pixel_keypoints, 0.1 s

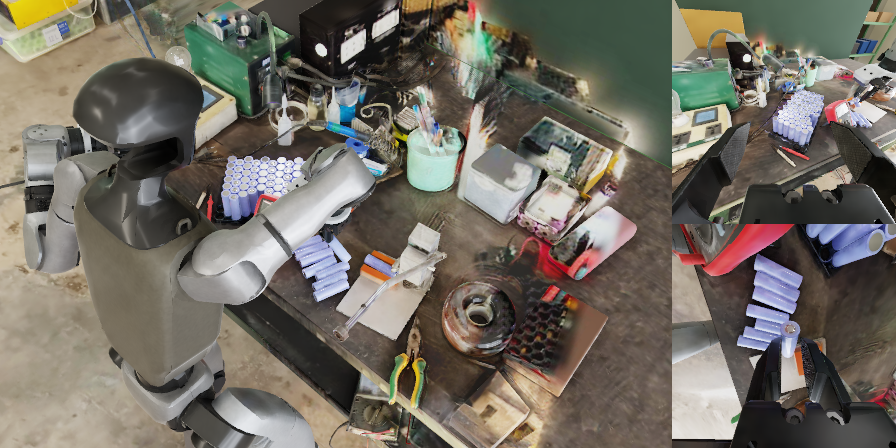R -9 21 1206, 0 49 87, 70 -63 35, 17. L -334 -159 1197, 87 -16 46, 44 66 -60, 82. Camera 1030, 0 -64 -76

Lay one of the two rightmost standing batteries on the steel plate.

R497475504509551489515540486 L241376500
